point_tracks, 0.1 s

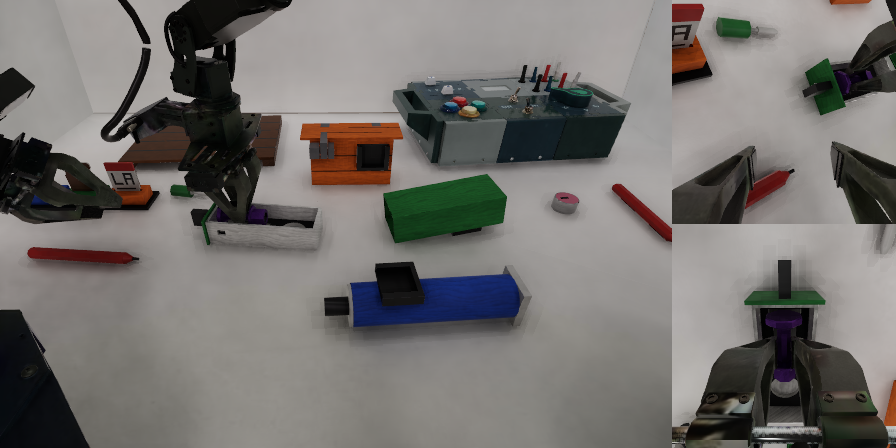R -123 -14 506, 2 80 60, 13 -59 79, 10. L -275 -21 461, 67 28 69, 74 -21 -64, 49. Camera 324, -1 -80 -60
0: (222.1, 123.3, 0.434)
1: (236.2, 219.6, 0.494)
2: (243.9, 206.1, 0.518)
10: (-35.2, 167.3, 0.378)
11: (111.4, 198.8, 0.439)
12: (89.9, 212.7, 0.483)

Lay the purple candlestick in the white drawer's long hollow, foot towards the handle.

0: (223.0, 124.6, 0.436)
1: (238.2, 218.0, 0.500)
2: (243.3, 209.1, 0.516)
10: (-35.0, 167.3, 0.378)
11: (111.6, 198.7, 0.439)
12: (89.9, 212.8, 0.483)
